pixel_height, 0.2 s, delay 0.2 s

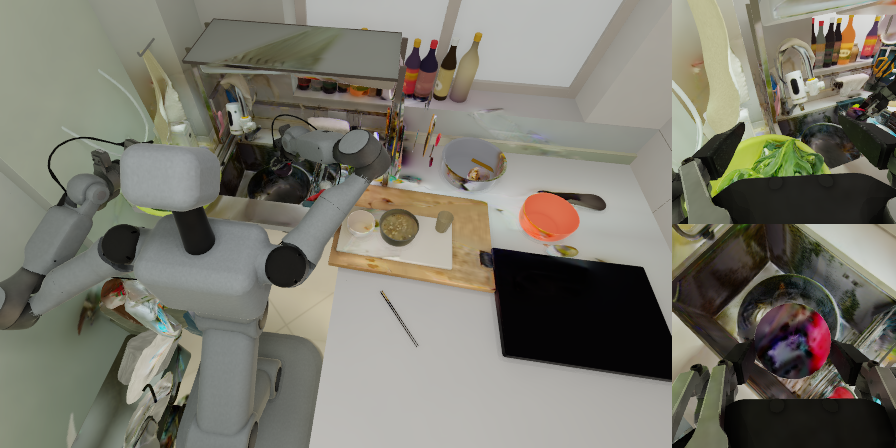R -222 1038 1021, -28 87 41, 84 1 55, 75. L -585 813 896, 39 26 88, 91 1 -41, 100. Camera 1336, 0 82 57, 100 0 0

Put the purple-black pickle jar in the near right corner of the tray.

R305172335501504500459
